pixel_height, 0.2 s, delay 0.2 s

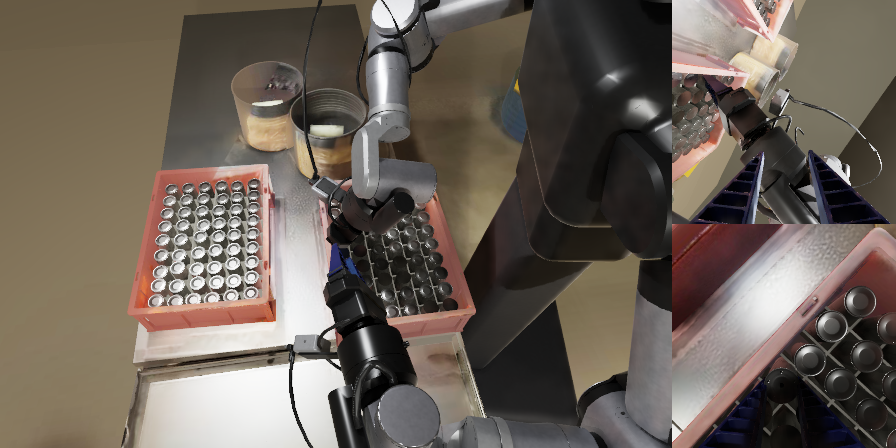R 10 759 491, -34 91 26, 62 1 79, 29. L 10 574 334, -26 21 94, -49 -87 6, 44. Camera 860, 0 82 57, 100 0 0

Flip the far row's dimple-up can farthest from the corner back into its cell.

R340239092500499500471 L342256286500500500501
